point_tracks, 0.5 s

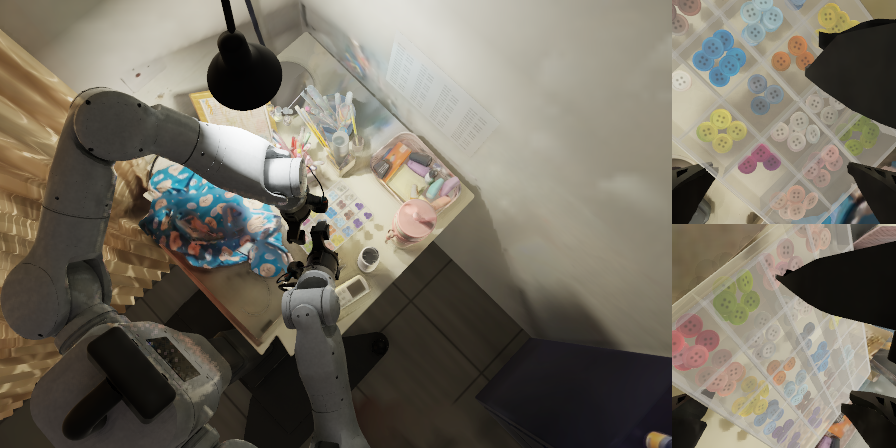R -11 39 1092, 13 -51 85, -19 -86 -48, 79. L -83 -1 1117, 12 36 93, -5 93 -35, 79. Camera 1172, 0 -19 -98
0: (323.7, 268.8, 0.990)
1: (335.2, 256.4, 1.116)
2: (327.2, 222.5, 1.068)
10: (293.1, 204.3, 1.006)
11: (301.6, 242.1, 1.099)
12: (304.4, 205.3, 1.134)

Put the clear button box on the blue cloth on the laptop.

0: (309.4, 272.3, 0.982)
1: (321.9, 258.8, 1.108)
2: (312.6, 225.2, 1.060)
10: (280.0, 209.2, 1.000)
11: (290.4, 247.4, 1.091)
12: (293.2, 210.4, 1.128)
